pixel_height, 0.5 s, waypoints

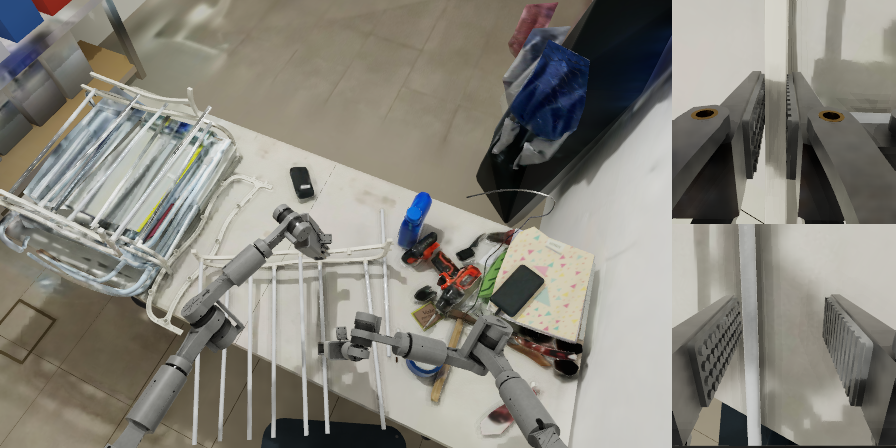R 29 1237 292, -13 96 26, 99 12 7, 43. L -5 1199 571, 32 94 14, 7 13 -99, 10. Camera 1307, 2 87 49, 100 -2 0

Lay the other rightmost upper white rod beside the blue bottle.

R309393109502496522502 L324251108500499500490
